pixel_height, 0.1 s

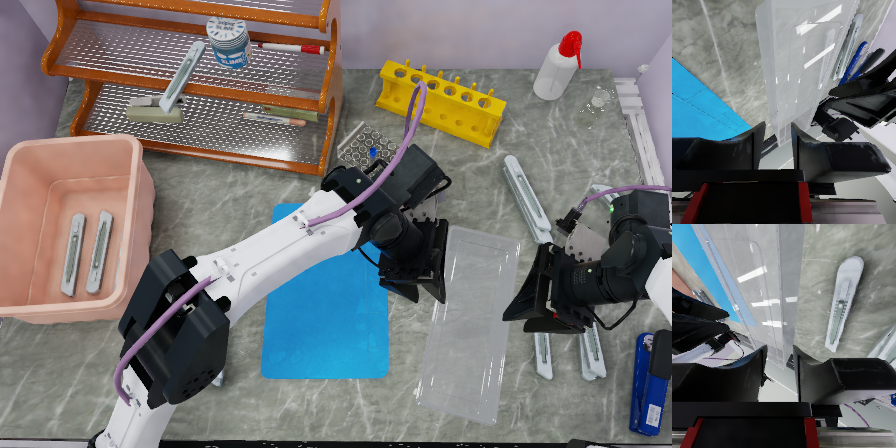R 247 753 202, -52 84 14, 81 54 -22, 40. L 115 751 236, 53 84 -11, 81 -54 -22, 40. Camera 845, -3 91 42, 100 3 0

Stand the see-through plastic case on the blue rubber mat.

R517317095499499504500 L432296094497501497499
